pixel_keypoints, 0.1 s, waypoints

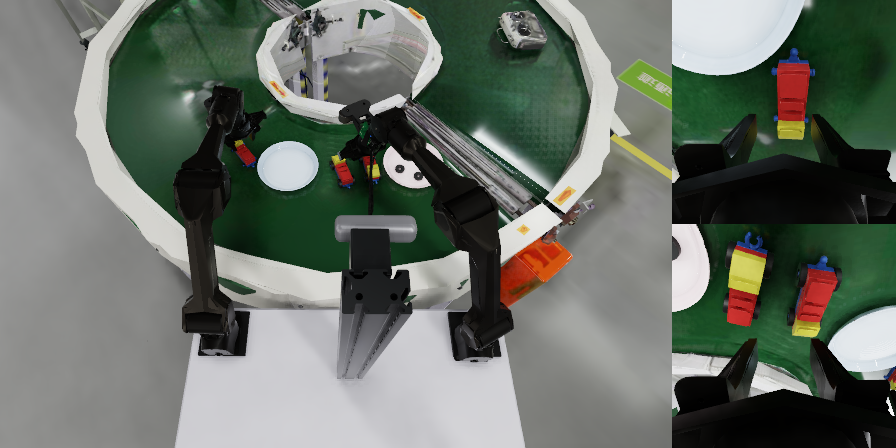R 62 -194 1032, -22 8 97, -88 42 -23, 46. L -273 -239 1111, -14 23 96, -79 56 -25, 53. Camera 936, 1 -47 -88

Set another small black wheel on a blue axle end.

R536374501532388500513399502 L402350495394392493418371497
